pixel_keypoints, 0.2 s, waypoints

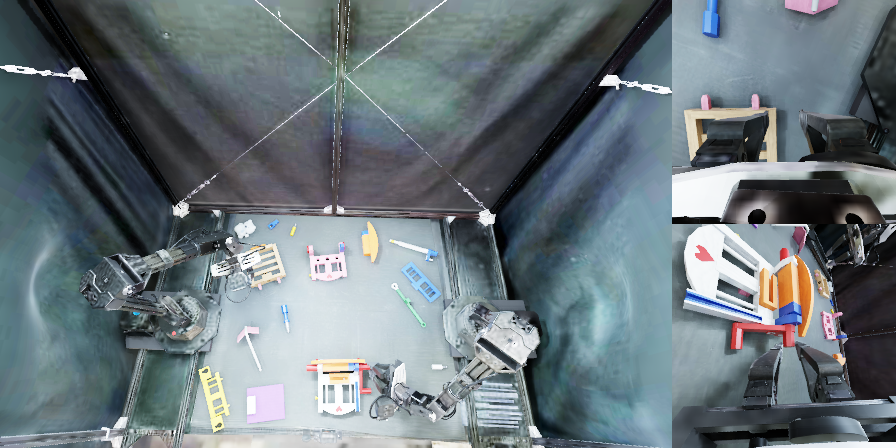R 107 439 1087, -72 -22 65, 0 -95 -32, 17. L -302 190 1183, 7 70 71, -94 29 -19, 31. Camera 1215, 2 -47 -88

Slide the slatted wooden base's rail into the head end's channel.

R568745501535718497535710503 L403539527404578526421569527
